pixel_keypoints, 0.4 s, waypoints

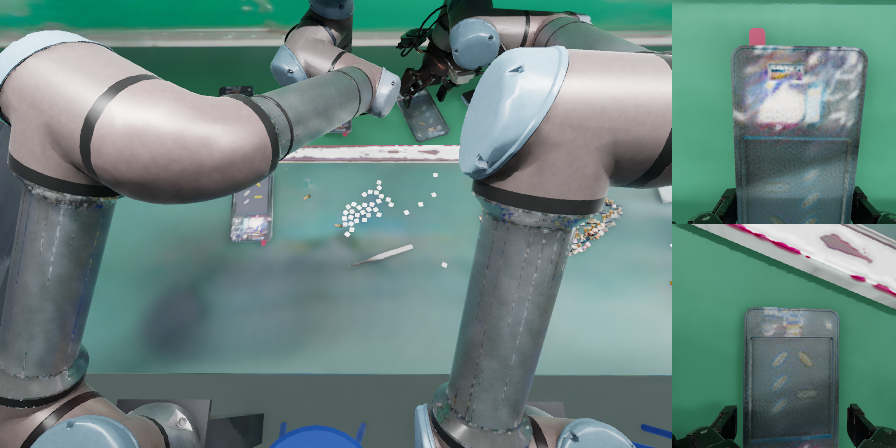R 208 -294 959, -13 45 88, -94 24 -26, 88. L -5 -319 976, 1 21 98, -100 0 1, 87. Camera 780, -1 -42 -91

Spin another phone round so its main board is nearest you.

R602268515604322513565332513 L497267509481311508516311508
